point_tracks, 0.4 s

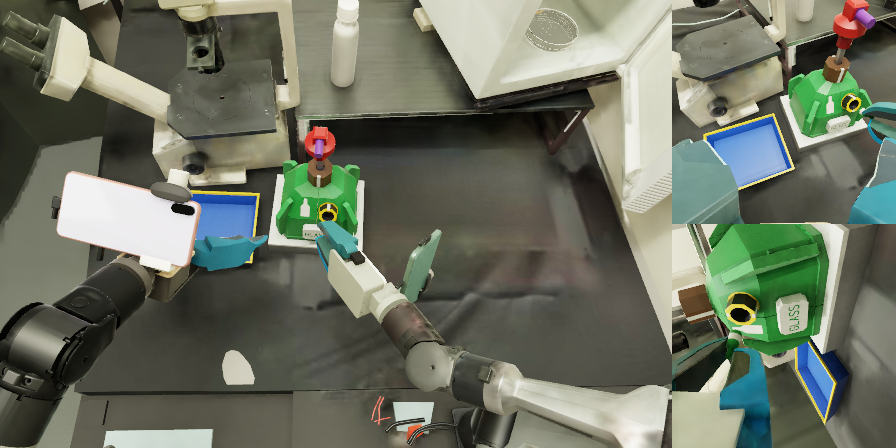R -20 15 763, -47 -54 70, -6 81 58, 8. L -178 -11 654, 25 -42 87, 94 34 -10, 25. Camera 846, 5 -45 -89
0: (360.1, 277.6, 0.680)
1: (324.4, 226.5, 0.755)
2: (323.6, 239.6, 0.771)
10: (164.6, 256.7, 0.550)
11: (227.0, 221.4, 0.652)
12: (198.4, 210.8, 0.657)

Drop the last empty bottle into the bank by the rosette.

0: (359.9, 275.8, 0.683)
1: (324.5, 226.2, 0.760)
2: (323.8, 236.3, 0.773)
10: (164.7, 256.7, 0.550)
11: (226.8, 221.4, 0.652)
12: (198.6, 211.0, 0.657)
